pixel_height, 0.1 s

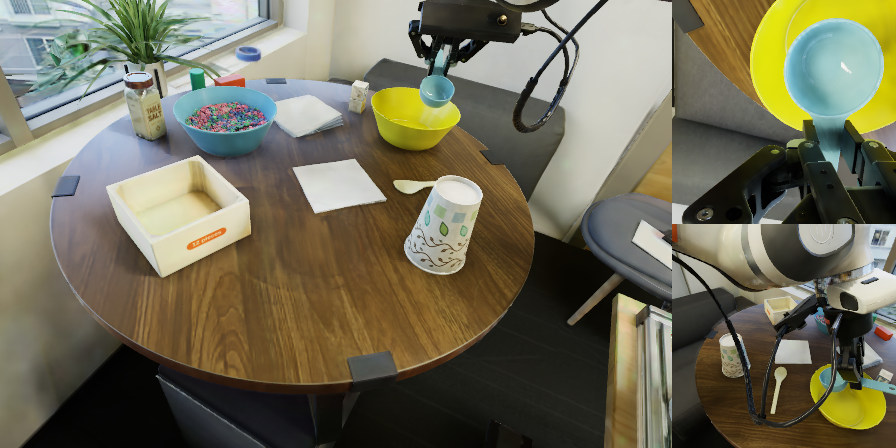R 212 258 722, 9 92 38, -99 5 13, 22. Camera 400, 6 67 74, 100 -10 0

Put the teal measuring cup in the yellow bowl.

R437066141503504504478
